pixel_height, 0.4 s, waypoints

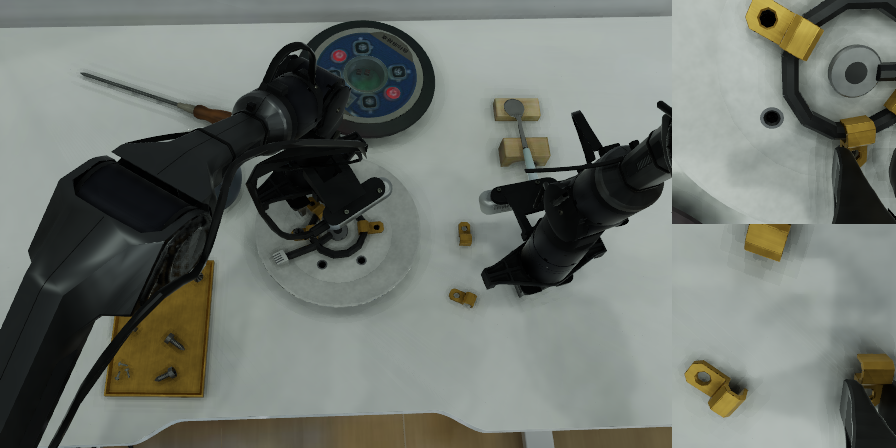R 253 850 302, 0 100 0, 96 0 29, 15. L -18 809 393, -2 100 -3, -81 -3 -58, 26. Camera 863, 2 91 41, 100 -2 0

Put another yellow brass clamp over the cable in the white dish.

R528282013500500500491 L264218070499446507501
